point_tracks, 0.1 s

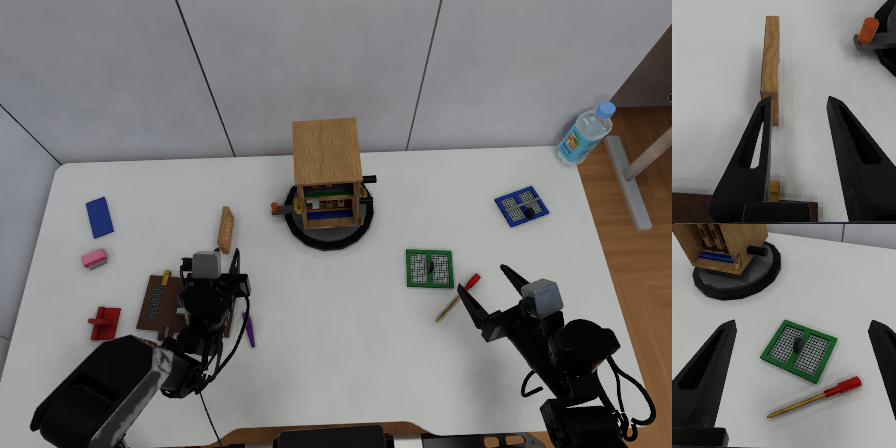R 241 93 729, -43 -67 60, 90 -34 27, 83. L -210 59 871, 3 -72 70, 100 1 -2, 36. Camera 879, -1 -42 -91
0: (537.9, 343.6, 0.657)
1: (459.2, 293.8, 0.715)
2: (511.2, 269.8, 0.742)
10: (213.2, 307.5, 0.787)
11: (241.1, 255.0, 0.870)
12: (212.3, 254.6, 0.871)

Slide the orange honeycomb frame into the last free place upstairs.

0: (537.9, 343.6, 0.657)
1: (459.0, 293.9, 0.715)
2: (511.4, 269.7, 0.743)
10: (209.6, 309.3, 0.801)
11: (237.9, 258.0, 0.885)
12: (209.3, 257.3, 0.886)
